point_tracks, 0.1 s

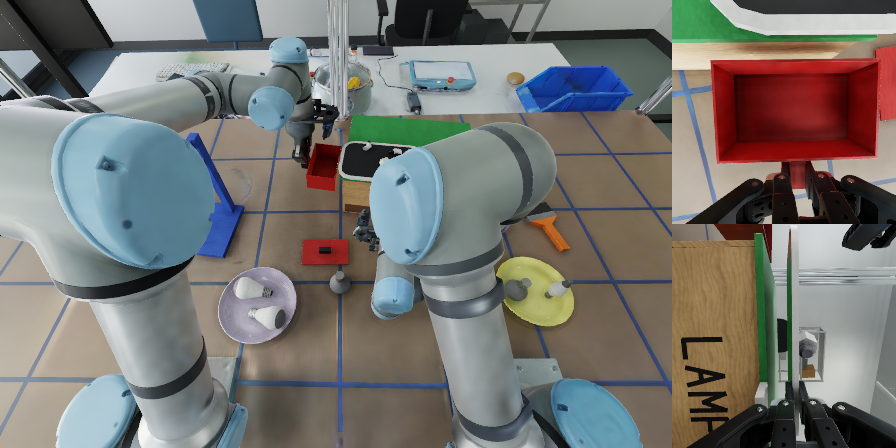R 160 -104 739, 16 -82 55, -2 -56 -83, 7. L -87 -178 846, 3 55 83, -16 82 -54, 15. Camera 750, -2 -55 -83
0: (397.8, 221.9, 0.674)
1: (399.1, 186.2, 0.750)
2: (400.8, 178.9, 0.728)
10: (300.4, 127.3, 0.746)
11: (304.4, 166.3, 0.837)
12: (307.0, 157.6, 0.856)

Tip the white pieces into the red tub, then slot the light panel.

0: (389.3, 220.9, 0.678)
1: (391.7, 184.6, 0.752)
2: (392.7, 179.2, 0.735)
10: (300.3, 127.3, 0.746)
11: (304.9, 164.4, 0.841)
12: (306.4, 159.4, 0.852)
